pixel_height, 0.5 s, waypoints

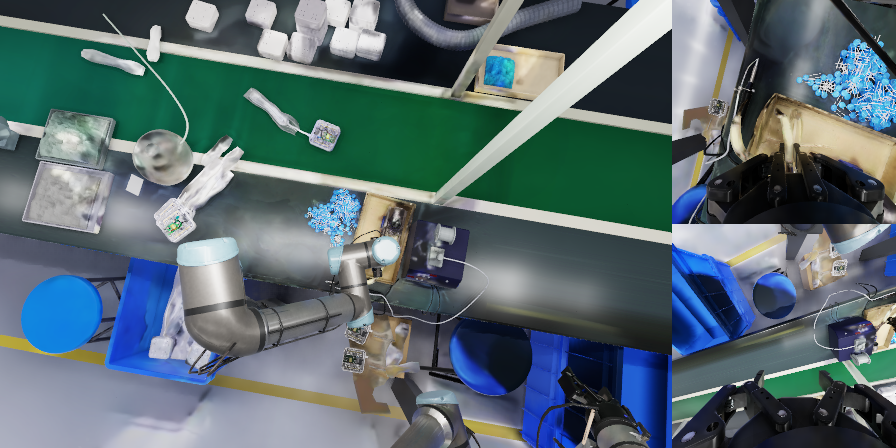R 575 910 -214, 24 87 42, -87 -1 49, 88. L 126 1277 95, -1 100 0, -7 -1 100, 17. Camera 1338, 0 99 17, 100 0 0

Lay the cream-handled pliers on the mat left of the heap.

L375258083500500499483
